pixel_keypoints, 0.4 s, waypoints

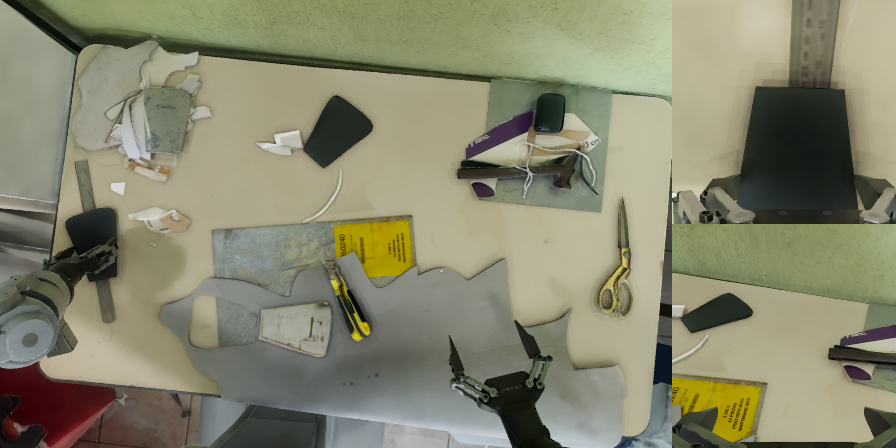R 224 159 709, -19 -77 61, 98 -22 3, 102. L -470 40 901, -10 -36 93, -97 23 -1, 83. Camera 914, 0 -5 -100

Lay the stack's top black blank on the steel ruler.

L235572505239538504283522504
